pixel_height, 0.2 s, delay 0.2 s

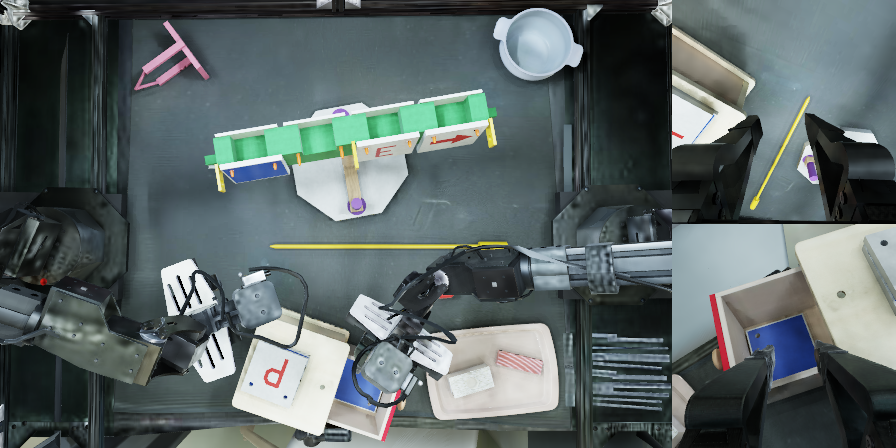R 40 717 -193, -41 56 -72, -84 9 54, 26. L -172 691 -86, 14 98 12, -35 -6 93, 36. Camera 862, -1 100 4, 100 1 0

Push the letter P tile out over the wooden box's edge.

R348352160455530470503 L250378170506556517499
